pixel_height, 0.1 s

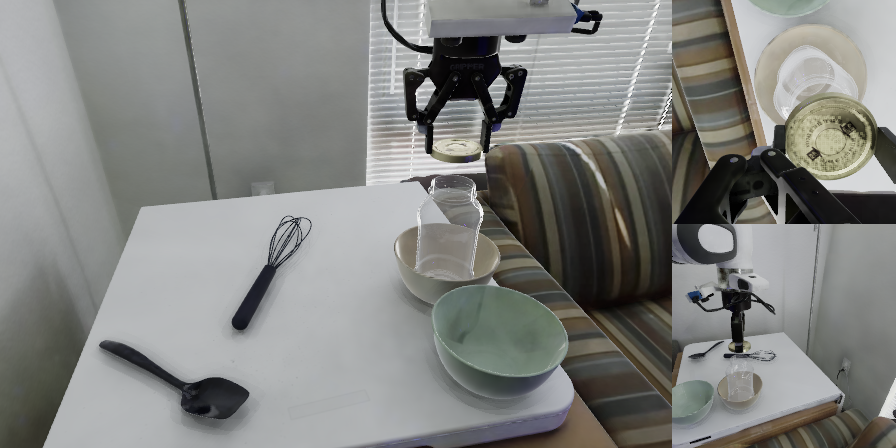R 151 217 555, 2 100 -2, -100 2 4, 66. Camera 447, -1 51 86, 100 2 0

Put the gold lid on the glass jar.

R456158216502499503460
